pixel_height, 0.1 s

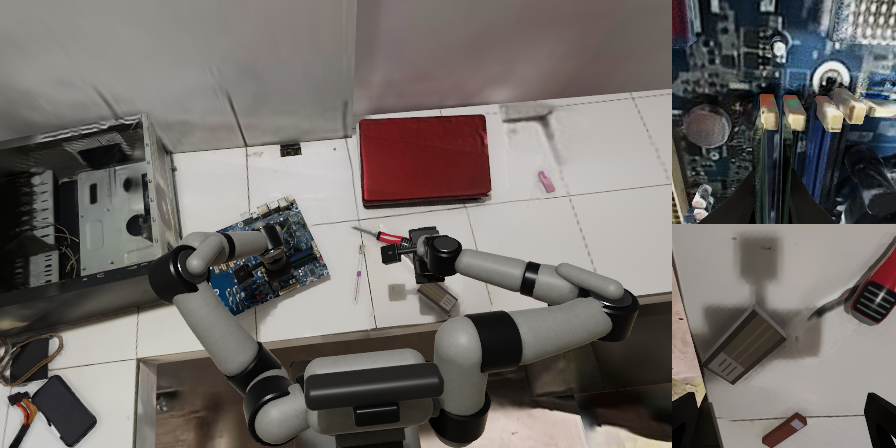R 204 1111 358, 2 100 1, -8 -1 100, 89. L -170 1233 374, 1 100 -2, -44 3 90, 13. Camera 1291, -1 92 38, 100 1 0

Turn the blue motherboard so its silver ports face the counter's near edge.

L285264062502481502487
